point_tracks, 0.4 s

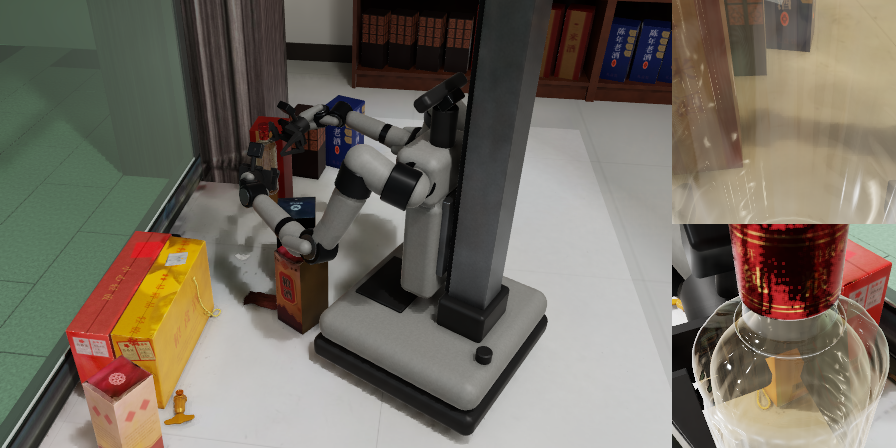R -191 -232 2021, -67 62 -40, -71 -39 58, 90. L -212 -160 2049, 31 -30 90, 95 17 -27, 68. Base. Camera 1379, 0 -83 -56
0: (300.4, 125.3, 2.069)
1: (285.3, 153.6, 1.989)
2: (261.4, 141.7, 2.052)
10: (250.5, 181.4, 1.940)
11: (280.2, 174.2, 2.037)
12: (253.9, 169.9, 2.060)
base: (0.000, 0.000, 0.000)

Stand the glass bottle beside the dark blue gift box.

0: (293.2, 127.3, 2.050)
1: (277.4, 155.9, 1.970)
2: (254.0, 143.9, 2.031)
10: (250.1, 175.8, 1.934)
11: (277.0, 167.7, 2.033)
12: (256.0, 163.6, 2.050)
base: (0.000, 0.000, 0.001)
